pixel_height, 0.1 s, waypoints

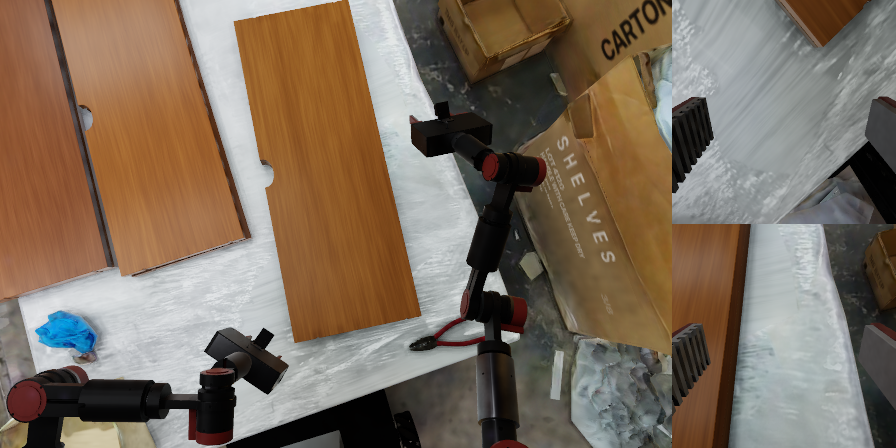R 209 999 394, -22 76 61, 97 10 23, 70. L -160 1003 -122, 7 100 1, 85 -5 -53, 69. Camera 1191, 0 99 15, 100 0 0

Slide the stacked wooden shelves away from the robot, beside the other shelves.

done
